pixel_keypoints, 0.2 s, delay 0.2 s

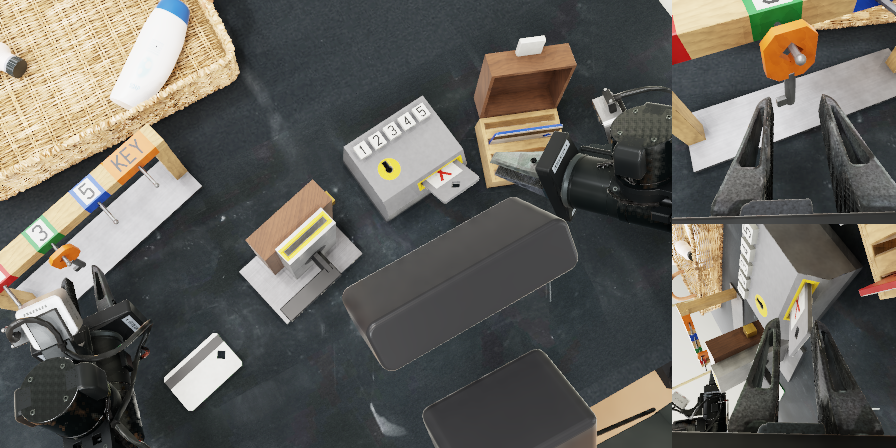R 196 -67 746, -73 -25 64, 48 48 73, 23. L -280 66 714, -37 -73 57, 91 -41 7, 31. Camera 817, 0 -21 -98

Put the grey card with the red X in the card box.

R772464514662416501670454505 L267729500269575500230602500
